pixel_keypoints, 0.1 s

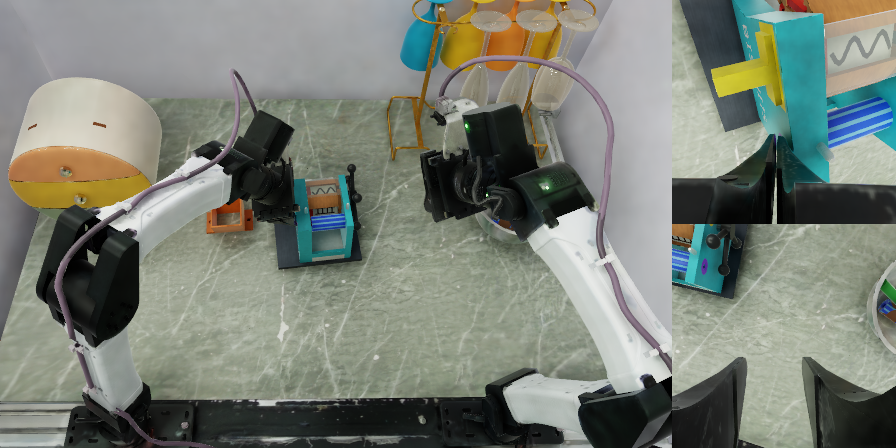R 163 -41 834, -29 -17 94, 92 -31 23, 39. L -80 -13 987, 29 13 95, 95 -15 -27, 0. Camera 960, 3 -52 -85

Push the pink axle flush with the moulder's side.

R647477500589468501620453499 L434474495465490495455492495
